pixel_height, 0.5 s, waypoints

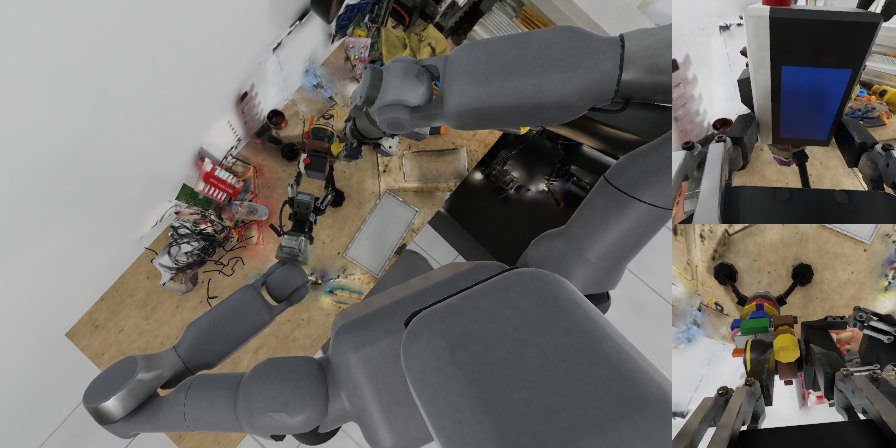R 11 767 261, -29 96 6, -16 1 -99, 37. L -47 851 239, 20 23 95, 98 -1 -20, 62. Camera 1094, 0 99 12, 100 0 0

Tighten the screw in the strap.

R341147327501457499499 L316169243499500500460
